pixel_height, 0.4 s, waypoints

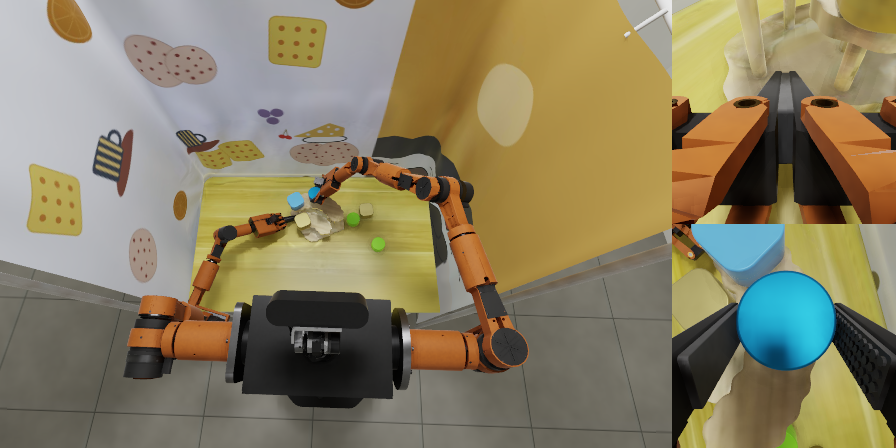R -70 1209 585, -44 89 11, 24 0 97, 55. L -172 1350 538, 75 52 42, 48 1 -88, 0. Camera 1377, 1 93 35, 100 -1 0

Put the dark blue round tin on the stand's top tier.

R313196148500500500459 L293219025499500501500
